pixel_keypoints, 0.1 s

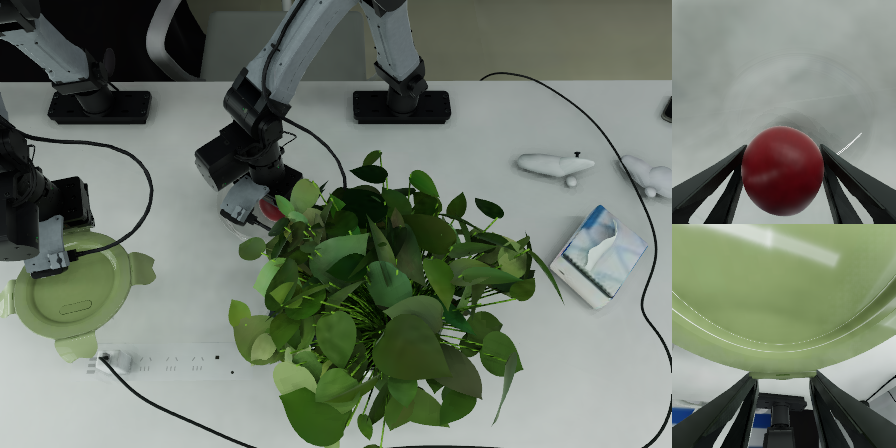R -410 2 781, -5 34 94, -97 22 -13, 53. L -108 -36 919, 6 54 84, -82 -45 36, 74. Camera 834, 1 -46 -89

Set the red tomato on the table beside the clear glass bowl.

R198456500257495499218507501 L432405503425454501463484503
